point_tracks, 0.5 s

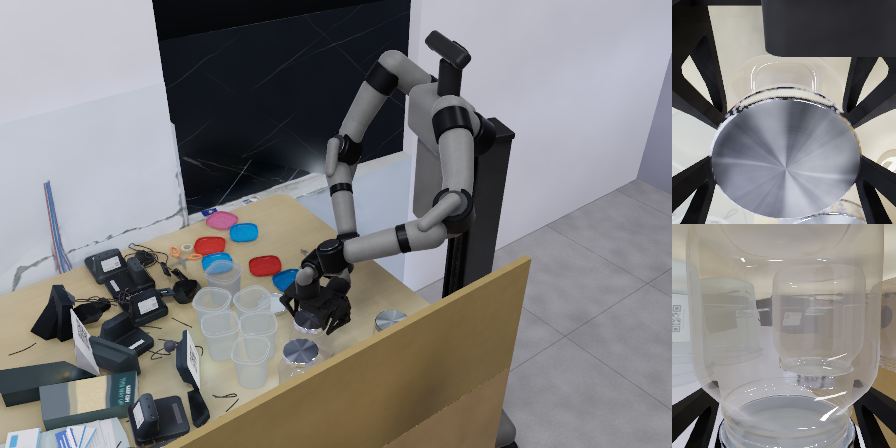R -53 251 1767, -50 75 -44, 85 30 -44, 84. L -64 233 1732, 2 81 59, 85 30 -44, 84. Camera 1302, 0 -83 -56
0: (338.5, 286.5, 1.821)
1: (297.8, 316.7, 1.790)
2: (332.2, 331.7, 1.744)
10: (307.7, 282.0, 1.661)
11: (327.6, 326.8, 1.709)
12: (292.4, 311.4, 1.755)

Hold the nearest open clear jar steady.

0: (338.3, 286.6, 1.822)
1: (298.1, 317.0, 1.792)
2: (331.4, 331.6, 1.747)
10: (306.9, 283.0, 1.664)
11: (324.8, 326.9, 1.715)
12: (293.4, 312.9, 1.756)
